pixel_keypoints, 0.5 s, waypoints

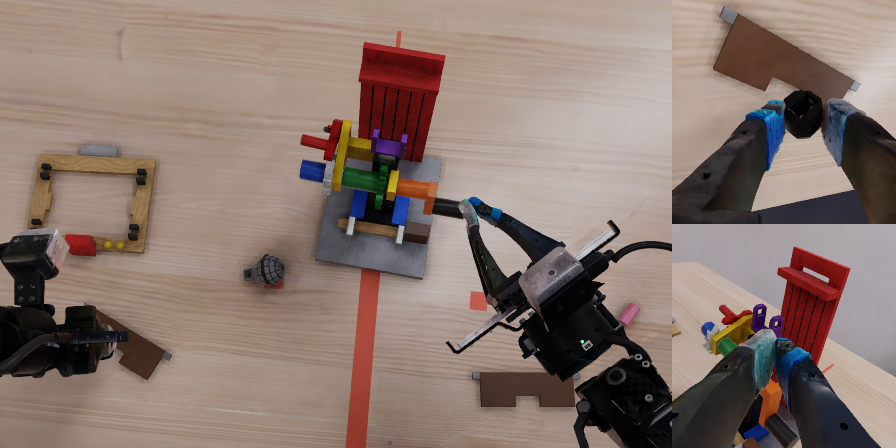R 114 -13 745, -59 -78 22, 80 -60 3, 0. L -235 116 873, 32 12 94, 95 -9 -31, 20. Camera 909, 0 -33 -94

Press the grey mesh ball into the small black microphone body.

R727648500626488500644466500 L224716516331683499316669496
